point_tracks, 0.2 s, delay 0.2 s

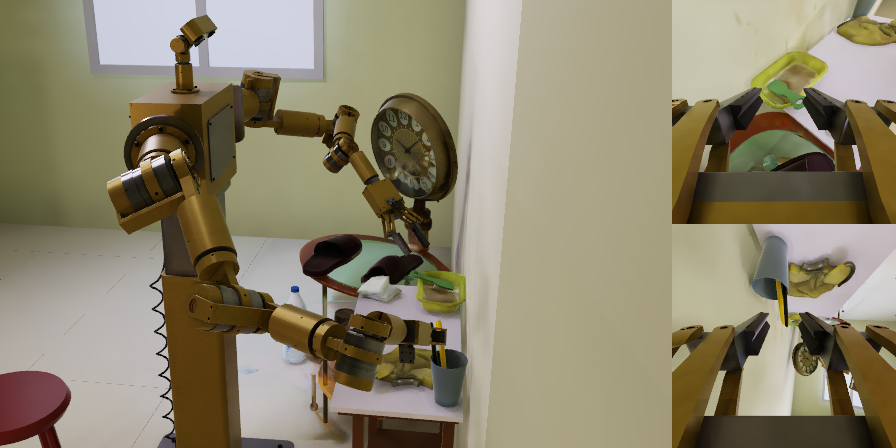R 176 224 1447, 34 19 92, -94 -1 34, 39. L 227 67 2053, 50 80 -32, -82 32 -48, 55. Camera 899, 0 -94 -34
0: (410.0, 333.9, 1.336)
1: (439.5, 337.8, 1.437)
2: (410.1, 335.9, 1.457)
10: (394.1, 213.9, 2.091)
11: (406.4, 252.3, 2.035)
12: (426.6, 243.5, 2.071)

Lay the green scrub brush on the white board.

0: (410.1, 333.9, 1.336)
1: (439.7, 337.9, 1.437)
2: (409.9, 335.9, 1.457)
10: (385.5, 214.0, 2.015)
11: (406.0, 254.1, 1.986)
12: (415.0, 244.8, 2.049)
